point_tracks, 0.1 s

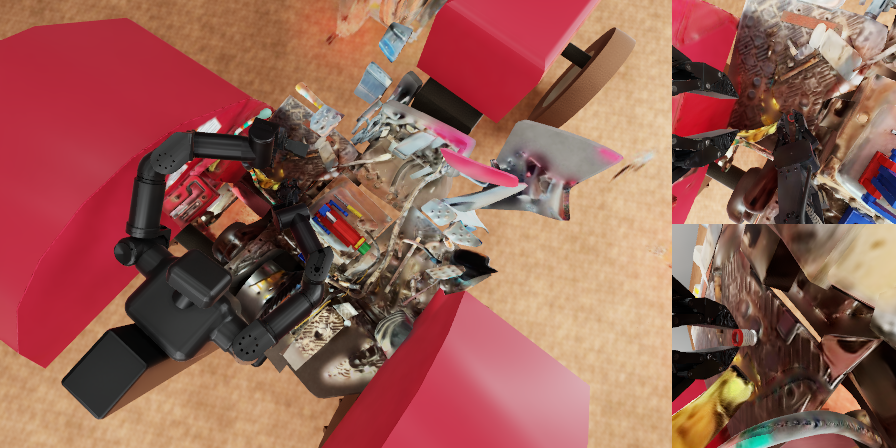R -207 -191 1592, -6 -52 85, -100 8 -2, 23. L -246 -256 1379, -15 15 98, -29 94 -19, 42. Camera 1586, 0 -15 -99
0: (288.5, 193.6, 1.490)
1: (294.8, 181.2, 1.592)
2: (285.2, 182.0, 1.592)
10: (272.1, 147.3, 1.261)
11: (270.4, 165.7, 1.373)
12: (275.5, 151.3, 1.385)

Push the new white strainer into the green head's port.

0: (288.5, 193.6, 1.490)
1: (293.6, 181.4, 1.592)
2: (286.4, 182.0, 1.592)
10: (272.1, 147.3, 1.261)
11: (270.3, 165.8, 1.373)
12: (275.5, 151.3, 1.385)
